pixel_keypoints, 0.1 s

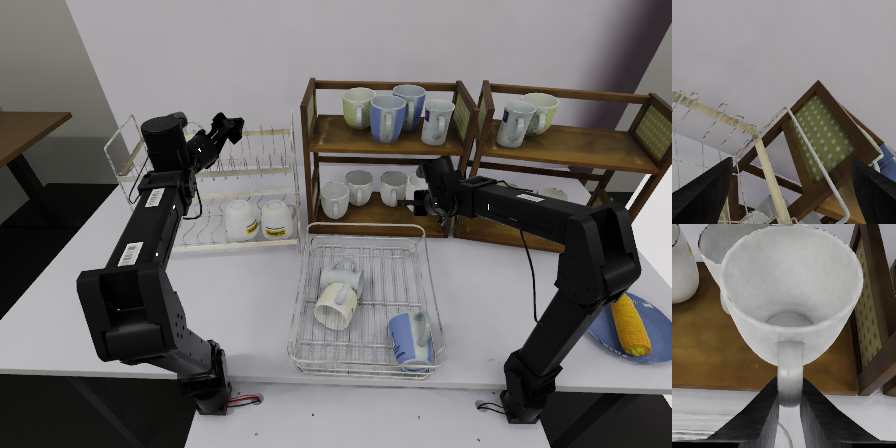R 229 -46 921, -2 1 100, 100 3 1, 13. L -225 -200 778, 38 -59 71, 69 -33 -64, 75. Camera 704, 0 -76 -65

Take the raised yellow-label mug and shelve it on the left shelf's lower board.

R604469500589472501597472499 L353393526394345551363363511
